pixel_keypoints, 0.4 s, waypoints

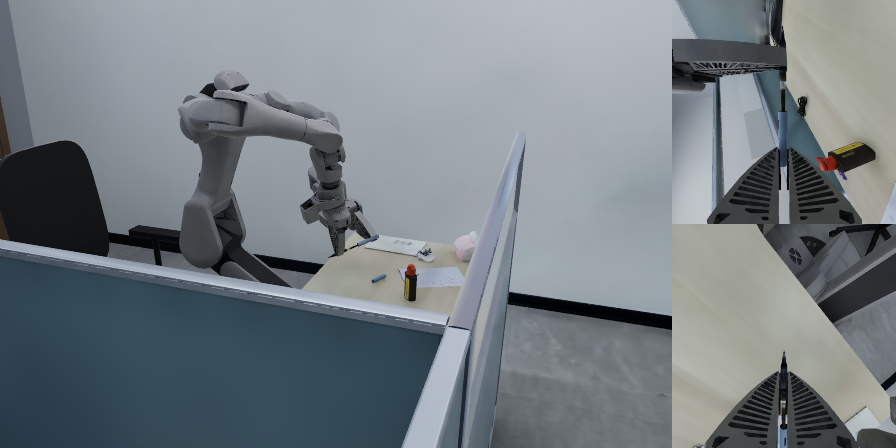R 8 81 1803, 10 80 59, -44 -49 75, 8. L 114 38 1853, 45 48 -75, 14 79 59, 9. Camera 869, 0 -94 -34

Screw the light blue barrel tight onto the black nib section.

R499492500504542502502537498 L509497495527528493526521496
